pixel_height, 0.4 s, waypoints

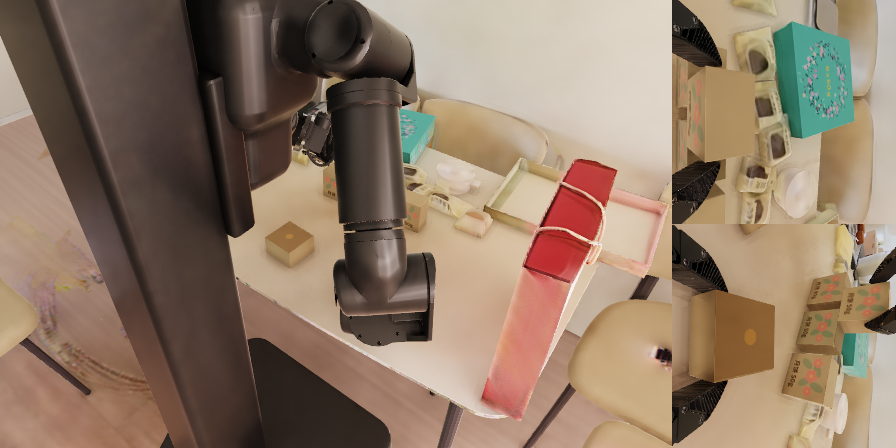R 89 880 891, 9 50 86, 99 -1 -10, 90. L 52 765 1158, 39 70 60, 84 0 -55, 100. Camera 905, 0 65 76, 100 0 0

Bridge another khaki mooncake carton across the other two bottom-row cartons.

R374264025500500500491 L356162140500500500501
